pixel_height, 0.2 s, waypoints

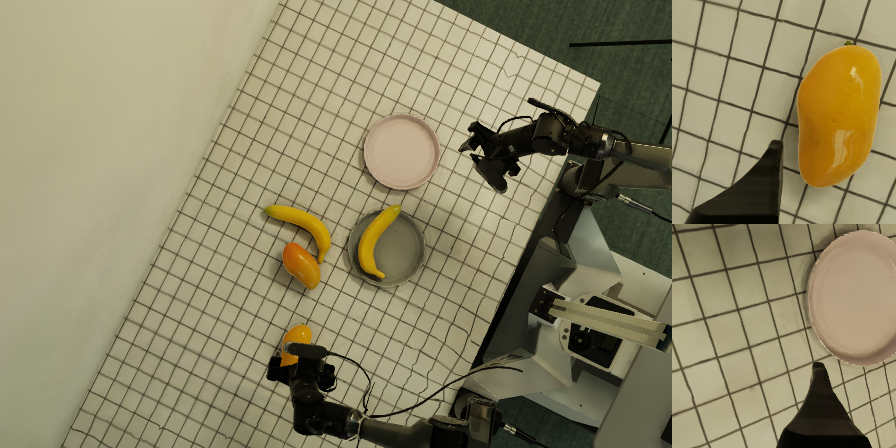R 293 1270 224, -44 90 -2, -70 -33 63, 46. L -85 1339 -228, -15 95 28, 96 20 -18, 91. Camera 1435, 0 100 6, 100 0 0

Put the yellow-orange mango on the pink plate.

R488143177513506504501 L297360093502506497499
